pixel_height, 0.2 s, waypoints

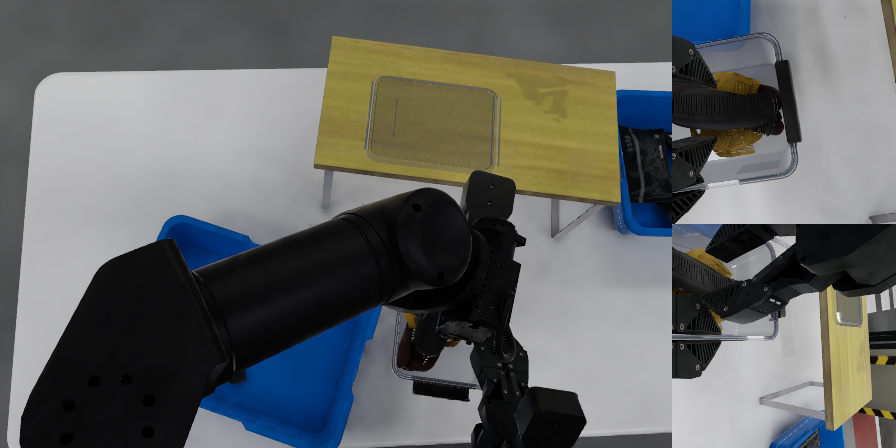R 229 742 111, 8 57 81, 99 5 -13, 4. L 167 743 140, 0 100 0, 96 0 -28, 46. Camera 869, 4 94 33, 100 -4 0

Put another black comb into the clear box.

R495338128500500500496 L444313127500500500507
